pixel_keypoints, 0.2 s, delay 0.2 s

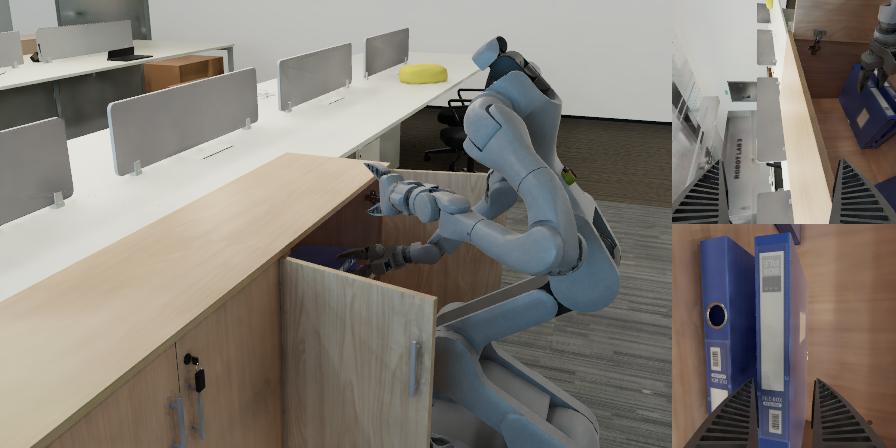R 22 146 2403, -88 17 45, -29 -93 -22, 62. L 91 -98 1868, -42 -17 89, 6 97 22, 118. Camera 1056, 0 -94 -34

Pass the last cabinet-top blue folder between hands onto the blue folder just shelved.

R563552483537583485527536482 L555455500535485500532406499
